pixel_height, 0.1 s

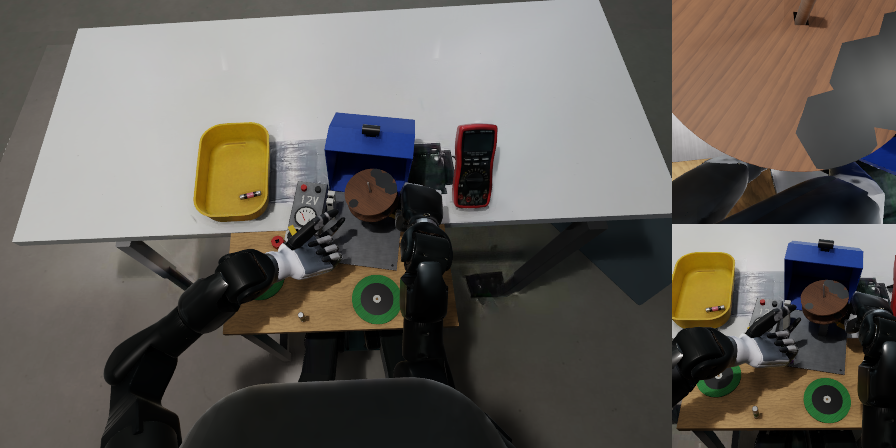R 94 797 381, -29 92 25, 22 -19 96, 0, tips -6 97 165, -5 126 173, -16 96 119, -34 97 119, -51 98 109. L -28 711 328, 74 -25 63, 24 97 9, 40, tips -14 89 171, -15 151 177, 1 103 121, 22 107 121, 38 109 117. Camera 853, -4 91 40, 100 5 0

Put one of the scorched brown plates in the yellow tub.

R397212052497500500500t500500500i500500500 L341216138496500502507i500500500
